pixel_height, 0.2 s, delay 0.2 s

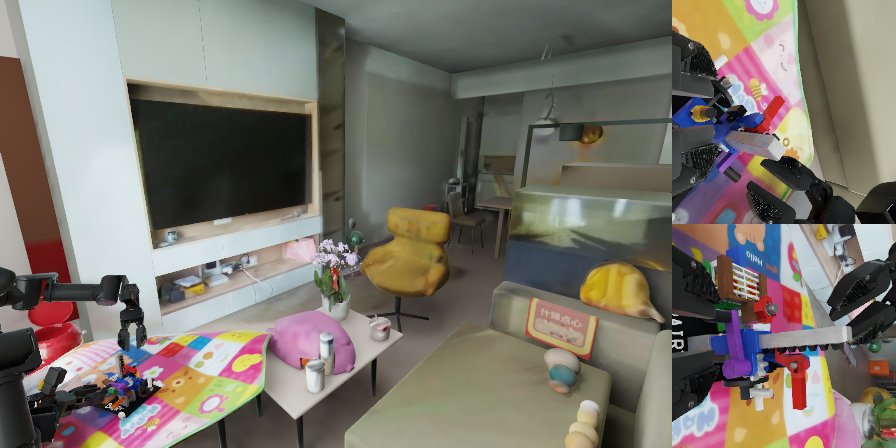R -881 889 975, 26 41 87, 94 10 -33, 29. L -839 807 1122, 32 69 -65, -90 1 -44, 26. Camera 1021, 0 24 97, 100 0 0

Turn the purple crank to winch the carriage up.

R097393124506500499499 L133347214500500500499
